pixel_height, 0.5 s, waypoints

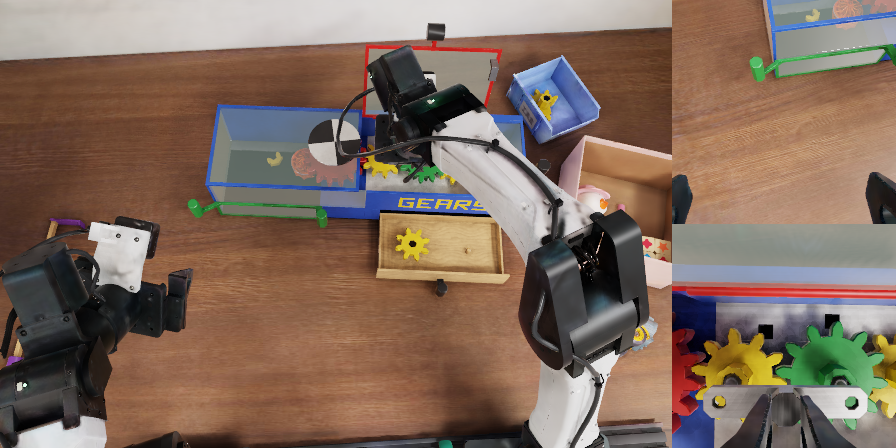R 98 751 431, 1 91 42, 100 0 -4, 15. L -238 670 207, 15 72 68, 98 -1 -20, 85. Camera 885, -1 93 37, 100 1 0

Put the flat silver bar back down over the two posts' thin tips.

R406146126499501500485 L155271215500500500501
